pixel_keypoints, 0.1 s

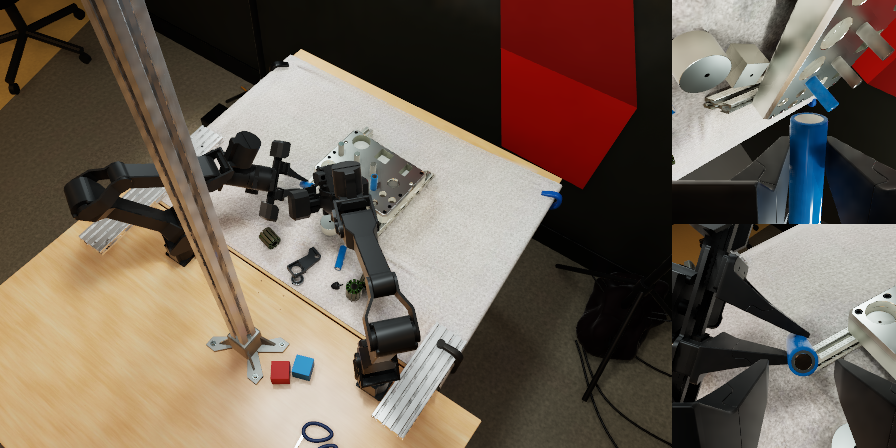R -46 -79 1273, -44 -33 83, 90 -22 39, 34. L -80 -92 1331, 87 13 48, 19 -98 -9, 14. Camera 1217, 0 -53 -85

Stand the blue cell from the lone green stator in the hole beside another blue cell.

R503471504468451503491444505 L421431500467436500467449500
